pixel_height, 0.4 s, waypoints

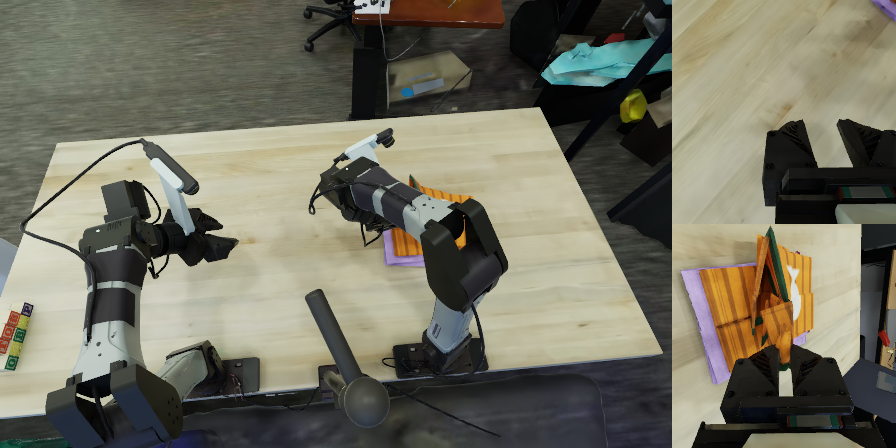R 173 733 415, 68 68 28, 72 -69 -9, 12. L -245 681 362, 49 72 50, 72 -1 -69, 39. Camera 851, -1 87 48, 100 1 0

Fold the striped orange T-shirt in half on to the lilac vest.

R409227093500504498488 L225232170500500500501
